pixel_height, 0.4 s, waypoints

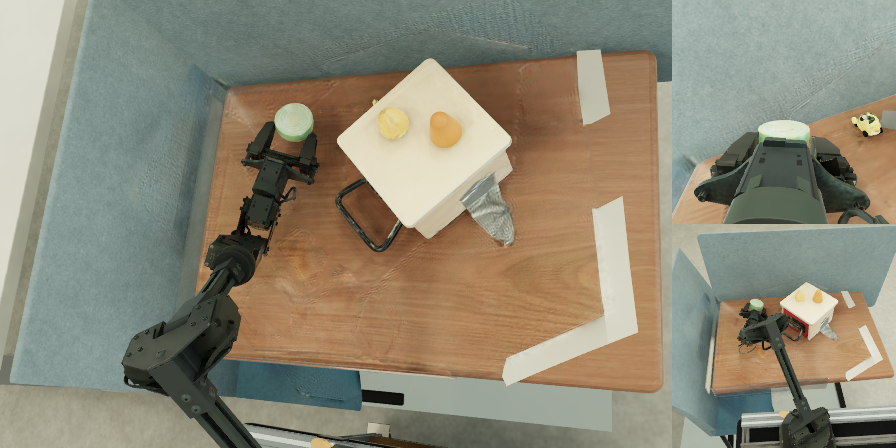R -343 735 346, 23 14 96, 93 27 -26, 46. Camera 784, -34 90 27, 94 35 0

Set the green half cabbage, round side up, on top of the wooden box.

R285124119523508548497
